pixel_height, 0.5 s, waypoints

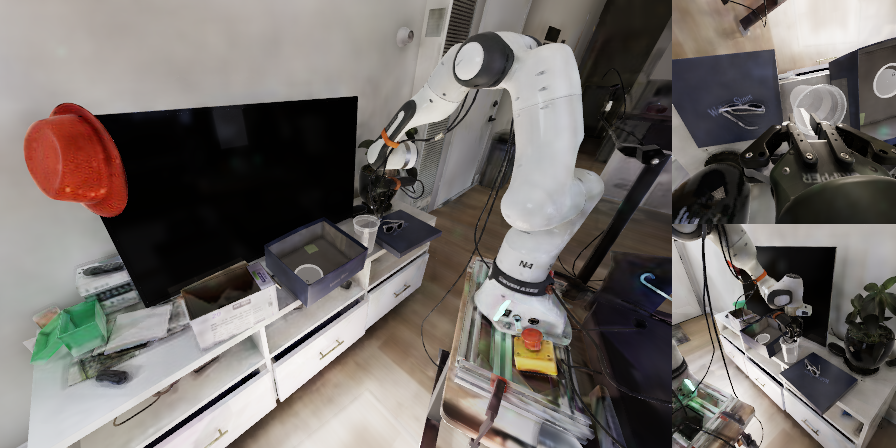R 195 557 1007, -8 100 -4, -86 -9 -51, 32. Camera 742, 1 53 85, 100 -3 0

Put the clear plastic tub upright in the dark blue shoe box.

R377220141500500500499
